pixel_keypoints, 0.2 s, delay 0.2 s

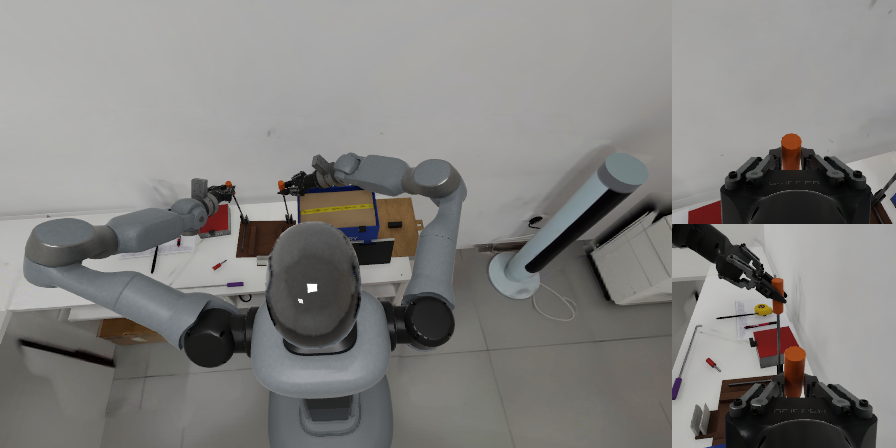R -204 -124 1311, -84 17 52, 12 -86 49, 21. L -380 -137 1298, 15 -39 91, 98 16 -9, 21. Camera 1323, 0 -50 -87

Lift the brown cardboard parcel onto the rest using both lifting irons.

R469426468443443474444436466 L377448469395434472390433471
